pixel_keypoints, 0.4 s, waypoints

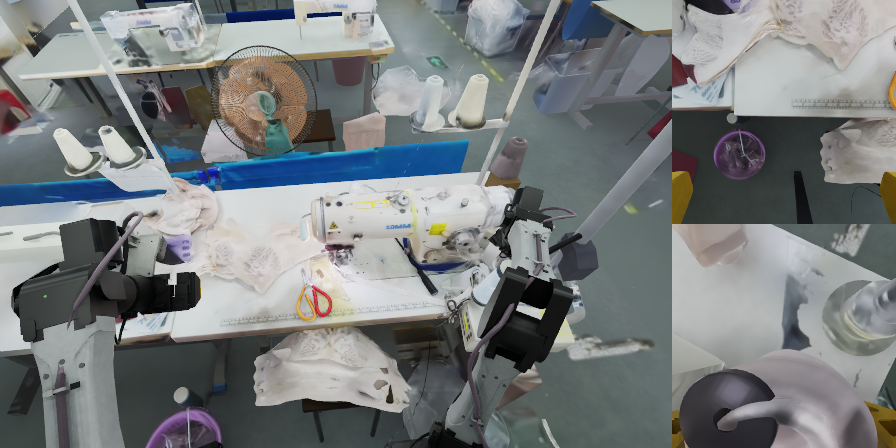R 474 74 892, 42 33 85, 54 66 -52, 59. L -320 126 616, -5 18 98, 99 -8 7, 94. Camera 871, -2 -64 -77

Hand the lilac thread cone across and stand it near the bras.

R655489326640506347663523360 L291604500359597500295606500
